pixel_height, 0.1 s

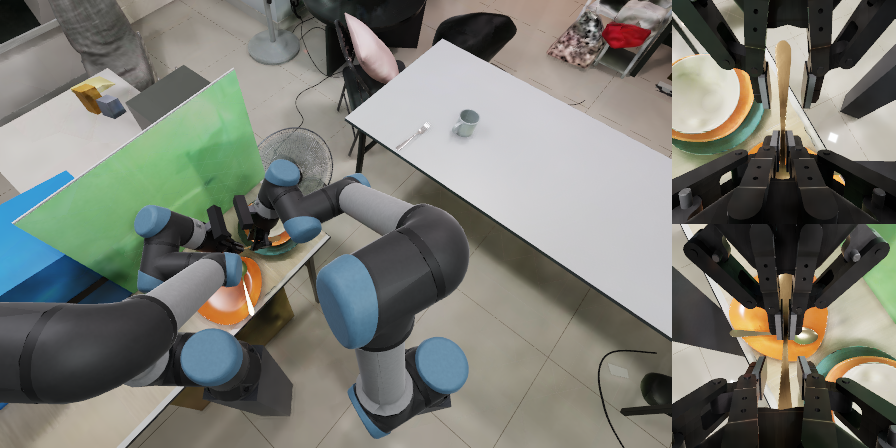R -226 977 487, -39 91 -16, -37 1 93, 28. L -275 991 472, 46 87 18, 36 0 -93, 6. Camera 1229, 1 87 49, 100 -1 0

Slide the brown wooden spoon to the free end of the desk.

R254238264501500500501 L237248238500500500494
